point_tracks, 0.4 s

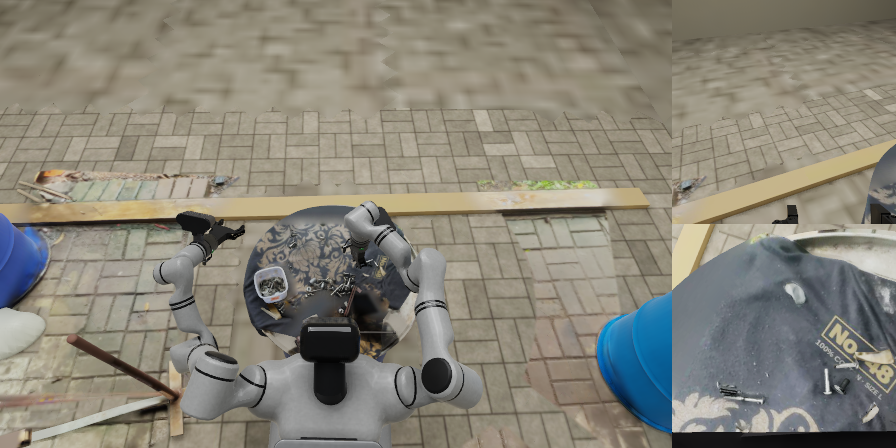R 69 125 1321, -1 45 89, 40 82 -41, 17. L -338 6 1280, 20 -33 92, 96 26 -11, 66. Camera 1227, 1 -53 -85
0: (359.0, 247.4, 1.214)
1: (354.6, 257.0, 1.329)
2: (359.2, 266.5, 1.314)
10: (213.0, 239.8, 1.170)
11: (243.5, 229.5, 1.275)
12: (218.9, 222.5, 1.285)

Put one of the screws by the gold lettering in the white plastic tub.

0: (365.0, 246.7, 1.230)
1: (360.2, 256.4, 1.345)
2: (364.7, 265.5, 1.330)
